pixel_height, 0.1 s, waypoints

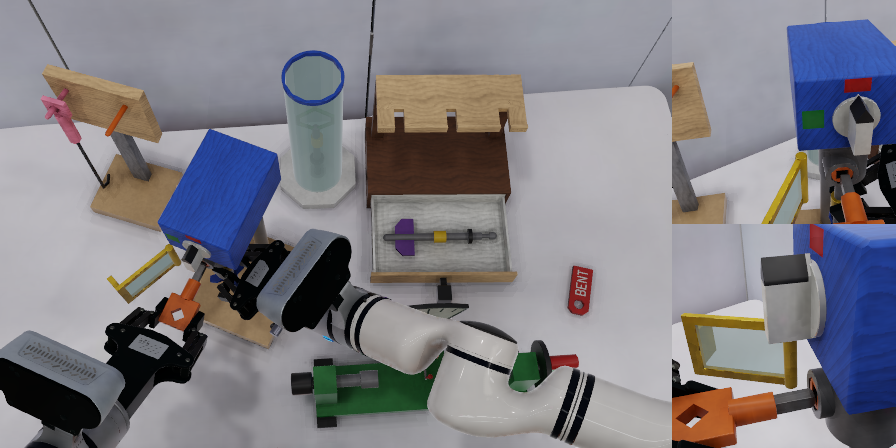R -119 772 280, -74 50 46, 53 -1 85, 16. L -162 717 202, 31 56 77, 92 2 -38, 32. Camera 914, 0 92 39, 100 0 0

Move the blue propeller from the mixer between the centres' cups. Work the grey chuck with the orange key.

R230266142499499499489 L179311200500500500489
